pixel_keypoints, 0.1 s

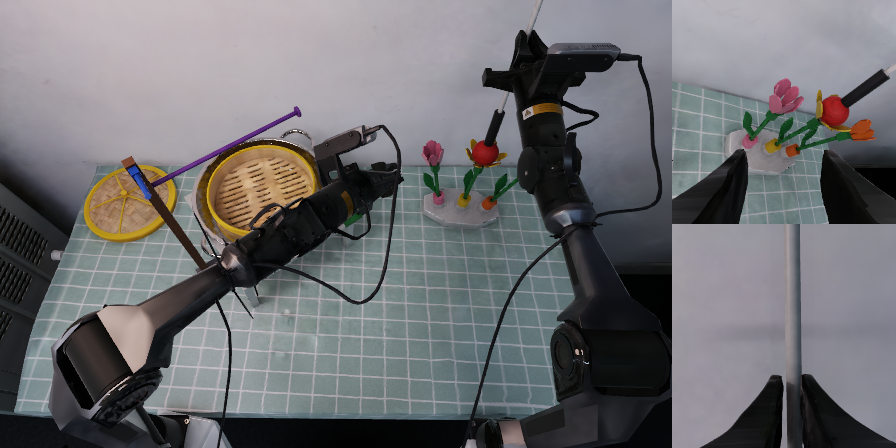R 297 -286 621, 3 -94 35, 100 2 -5, 8. L 77 -86 671, 56 -40 72, 73 -16 -66, 39. Camera 849, 0 -50 -87

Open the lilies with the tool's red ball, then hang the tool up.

R702333495684237499697238500 L507462500561416497531430502
